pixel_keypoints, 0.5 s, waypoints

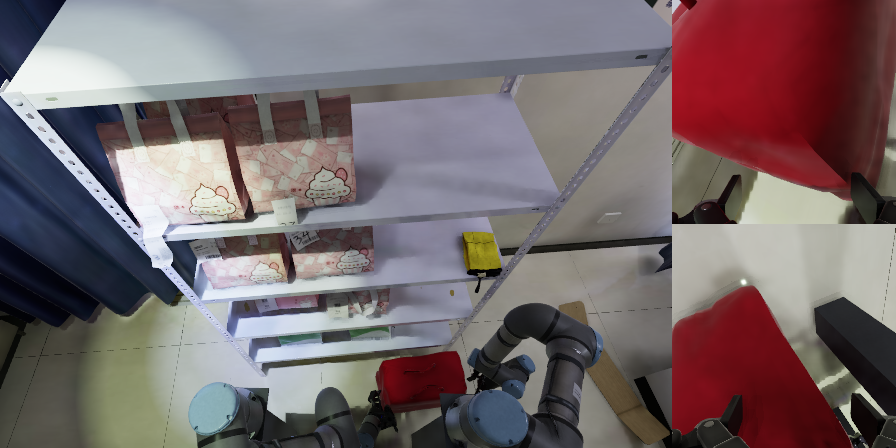R 594 742 1666, -54 60 59, -24 57 -79, 88. L 219 801 1693, 39 -14 91, 44 90 -5, 88. Camera 2126, -4 -55 -83

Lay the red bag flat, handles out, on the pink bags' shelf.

R651731502630729502631762502 L540785502
